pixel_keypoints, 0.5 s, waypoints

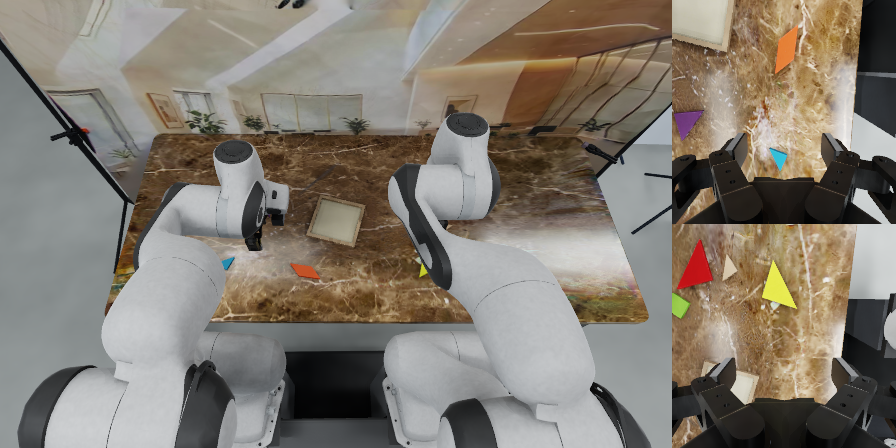R 222 -14 957, 1 47 88, 4 88 -47, 85. L -194 25 1016, -2 48 88, -3 87 -48, 66. Camera 1144, 1 -48 -88

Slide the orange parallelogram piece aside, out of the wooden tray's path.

L443507576445556573449520564
